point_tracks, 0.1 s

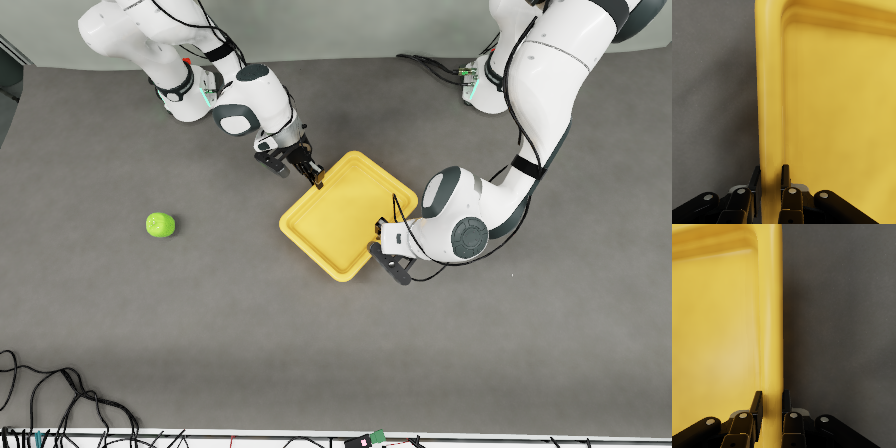R -54 -117 944, 35 57 74, -65 -42 63, 19. L 127 41 878, -28 5 96, -69 -71 -16, 19. Camera 934, -4 -34 -94
0: (299.2, 153.0, 0.855)
1: (321.4, 185.8, 0.931)
2: (313.1, 181.2, 0.956)
10: (404.5, 239.1, 0.763)
11: (378.4, 234.2, 0.875)
12: (388.0, 244.4, 0.882)

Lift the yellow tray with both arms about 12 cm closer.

0: (299.9, 153.6, 0.857)
1: (320.0, 185.1, 0.939)
2: (315.7, 182.7, 0.952)
10: (405.4, 239.6, 0.767)
11: (381.6, 237.1, 0.880)
12: (386.6, 242.3, 0.884)
